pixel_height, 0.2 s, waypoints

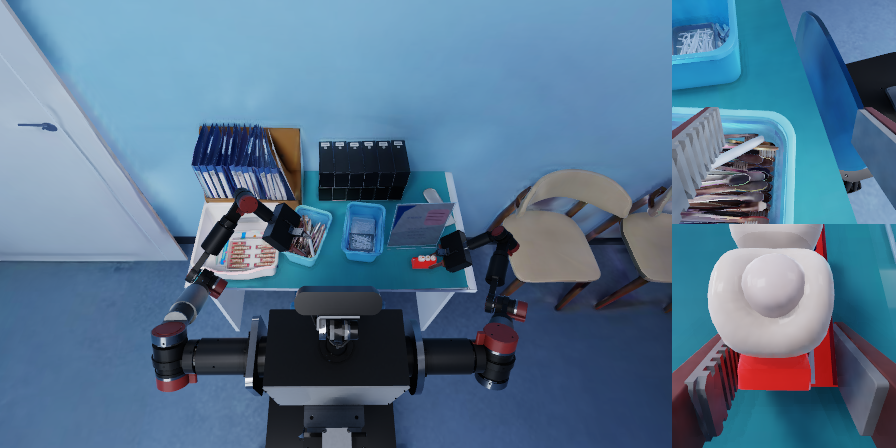R 414 1331 654, -64 77 -2, -2 1 100, 38. L -87 1146 625, 63 76 -17, -26 0 -97, 62. Camera 1359, 2 85 53, 100 -2 0

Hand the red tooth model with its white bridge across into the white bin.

R433260055500501501494 L305245213500500500499
